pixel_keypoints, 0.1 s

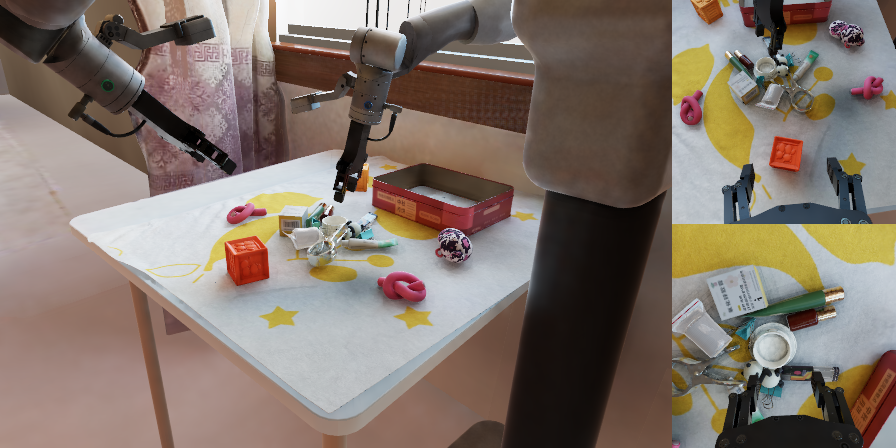R 18 -63 906, -20 86 48, 40 -37 84, 53. L -171 -89 674, 53 46 71, 66 29 -69, 72. Camera 384, 0 -92 -40

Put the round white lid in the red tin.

R522362498499463494515443500 L308323500
